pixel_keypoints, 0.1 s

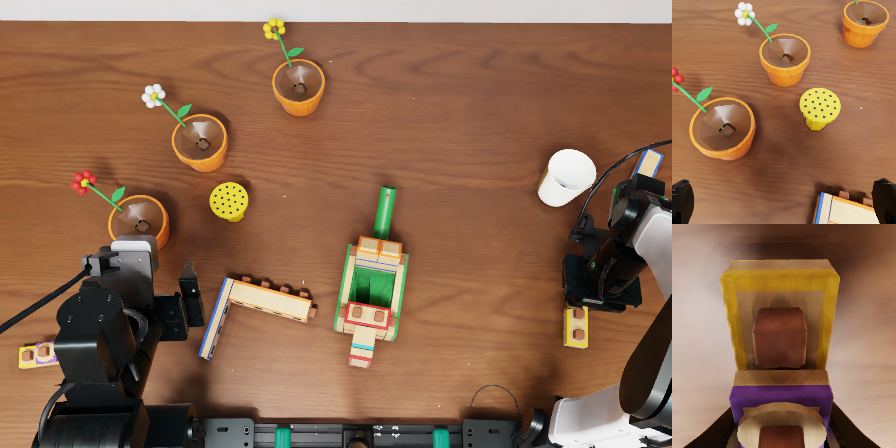R 375 124 868, -2 52 85, 99 15 -7, 31. L -222 57 697, -2 -58 81, 100 -2 1, 83. Camera 901, 0 -34 -94

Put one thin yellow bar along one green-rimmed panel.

R770575513728622511740627514 L296677500366567500279569500
